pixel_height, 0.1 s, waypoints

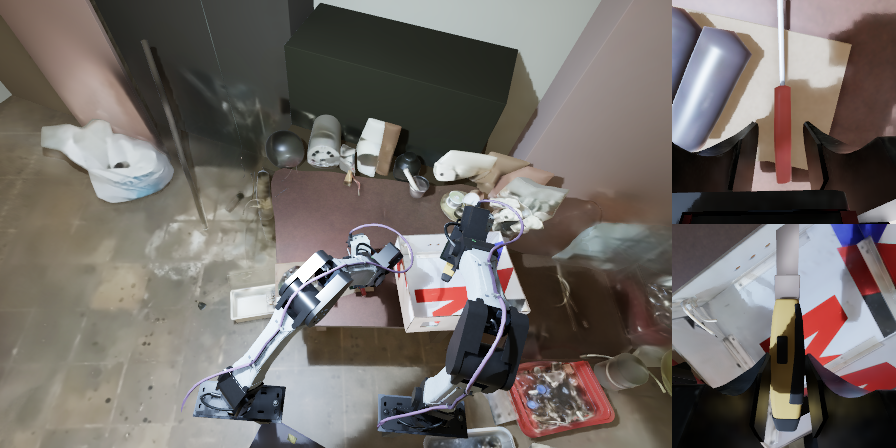R 354 888 462, 28 81 51, 87 1 -49, 30. L 99 1071 482, -18 82 54, 96 1 29, 42. Camera 1093, 2 84 54, 100 -3 0

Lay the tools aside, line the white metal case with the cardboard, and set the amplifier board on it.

R455258204500500500470 L358278016500499501458
